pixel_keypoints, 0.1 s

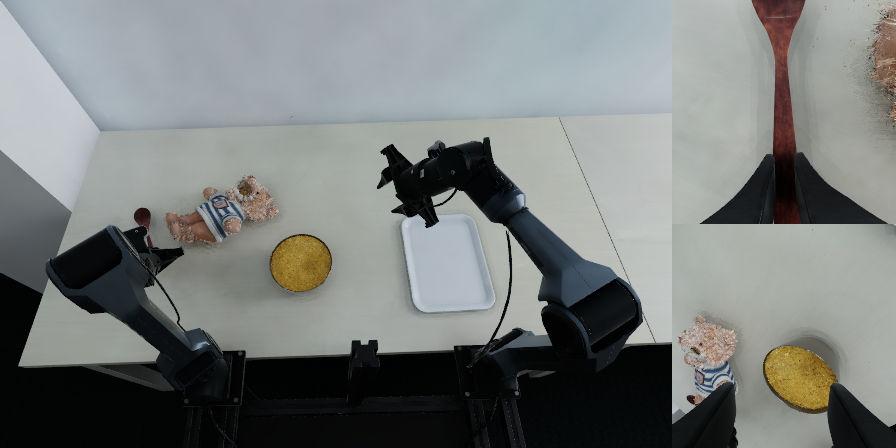R 109 -55 770, -37 20 91, 52 86 2, 49. L -463 81 986, -30 -14 94, 91 -35 23, 14. Camera 931, -1 -49 -87

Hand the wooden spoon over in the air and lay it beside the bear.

R589431500545435500565483500 L313570510326551508318555511
